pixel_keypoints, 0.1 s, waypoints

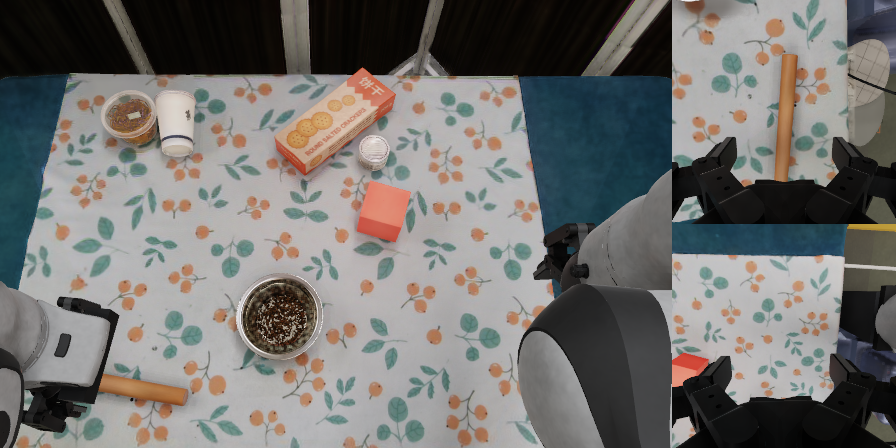R 226 98 527, -1 38 92, 3 92 -38, 85. L -313 185 639, -1 42 91, -10 90 -42, 85. Camera 831, 2 -36 -93

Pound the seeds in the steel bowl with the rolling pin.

L219705598250790583272673579
